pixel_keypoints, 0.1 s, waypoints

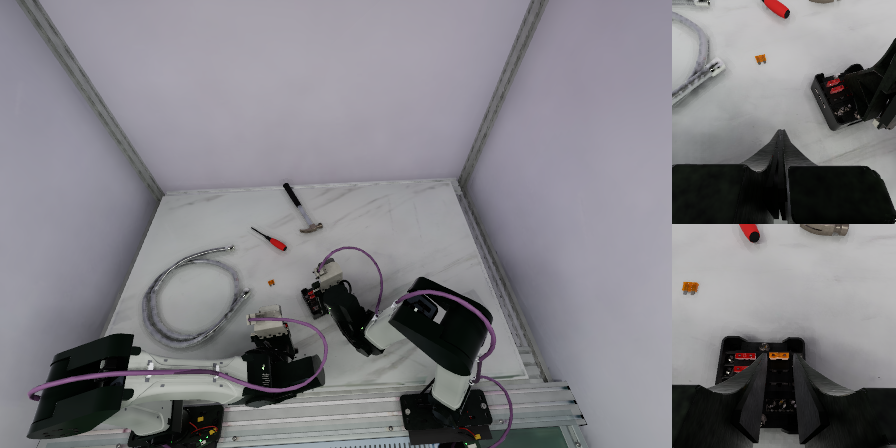R -38 180 871, -43 -44 79, 88 -39 27, 27. L -139 249 760, -12 -56 82, 99 -17 3, 0. Camera 842, -1 -62 -78

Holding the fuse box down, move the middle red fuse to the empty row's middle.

R504631479480591478491582477 L443717500449648501441650501
